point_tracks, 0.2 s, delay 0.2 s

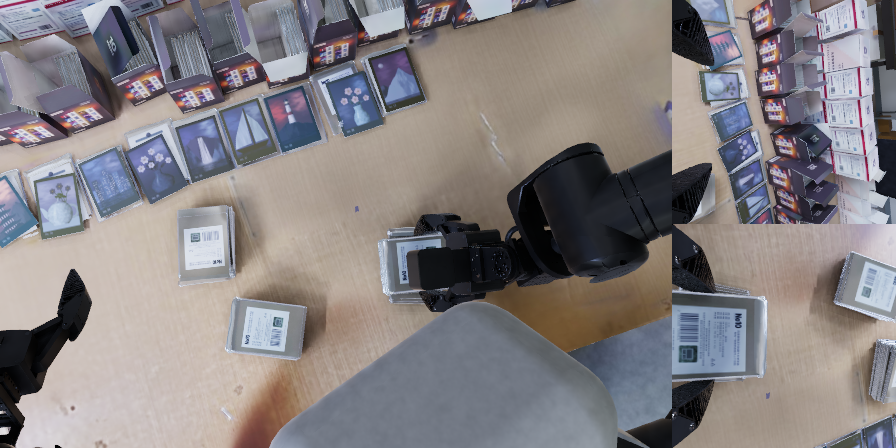R 123 58 954, -41 6 91, -9 -100 3, 80. L -369 55 787, -7 -69 72, 100 -7 3, 92. Camera 1020, 0 -16 -99
0: (466.7, 261.7, 0.845)
1: (421.5, 296.0, 0.952)
2: (415.4, 229.3, 0.955)
10: (5.6, 350.1, 0.700)
11: (81.7, 266.0, 0.789)
12: (-10.8, 272.1, 0.786)

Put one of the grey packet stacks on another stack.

0: (465.4, 267.2, 0.856)
1: (419.5, 294.2, 0.964)
2: (416.4, 237.2, 0.966)
